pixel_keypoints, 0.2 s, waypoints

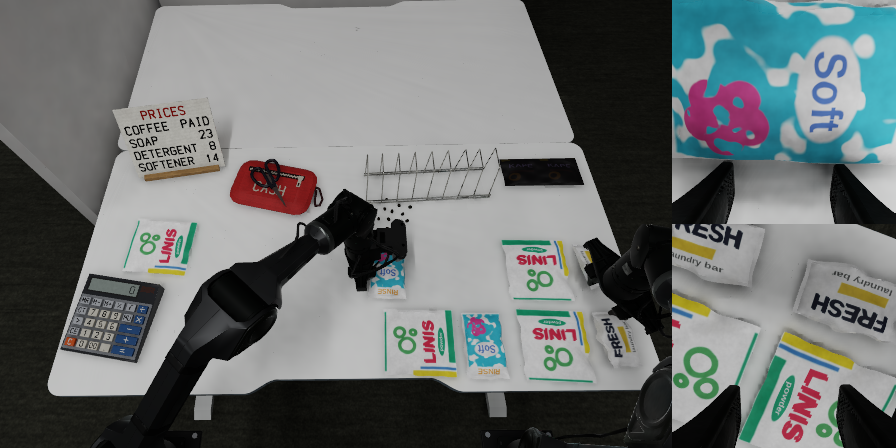R 477 125 739, 23 40 89, 33 82 -46, 51. L 62 88 909, 14 47 87, -2 88 -47, 52. Camera 861, -2 -48 -88

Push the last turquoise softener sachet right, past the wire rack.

R795576501755578502782636498 L547526505562584498559538499
